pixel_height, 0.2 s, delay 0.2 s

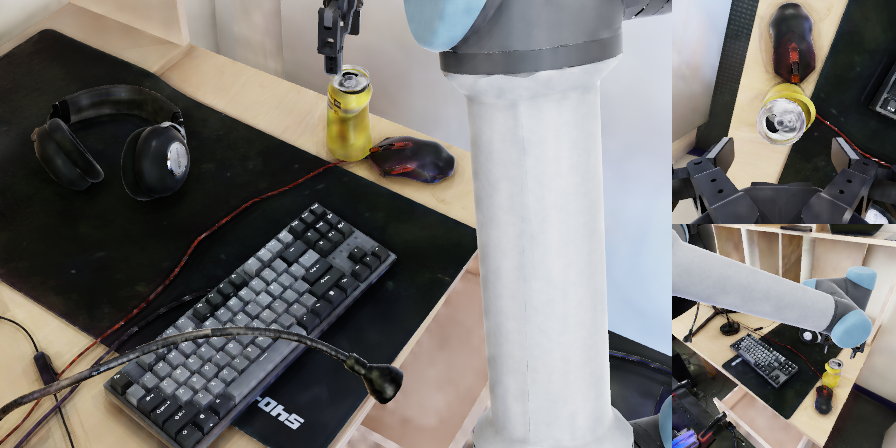R 9 684 963, 0 100 0, -26 0 -96, 85. Camera 852, 0 72 69, 100 0 0

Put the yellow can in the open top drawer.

R349069136500500500501
